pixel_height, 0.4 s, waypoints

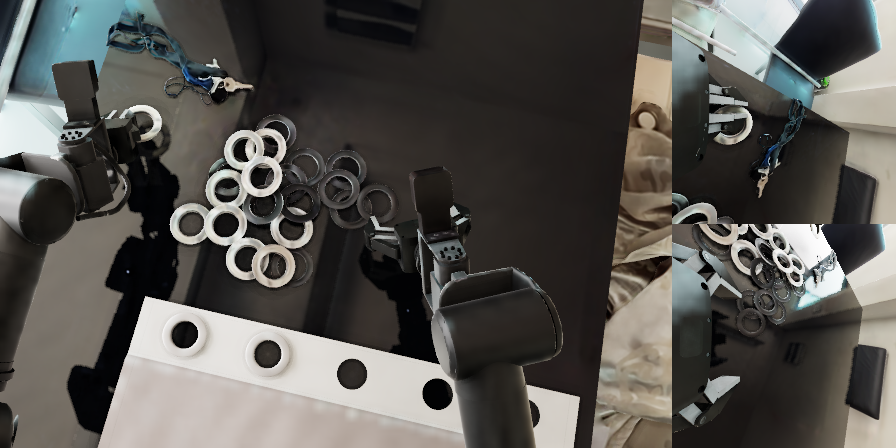R 107 907 257, -15 74 65, 98 2 20, 107. L -334 921 409, -6 74 66, 100 0 9, 13. Camera 968, 0 97 25, 100 0 0

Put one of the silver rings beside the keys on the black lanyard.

R405209062500499497500 L121121047500500500487
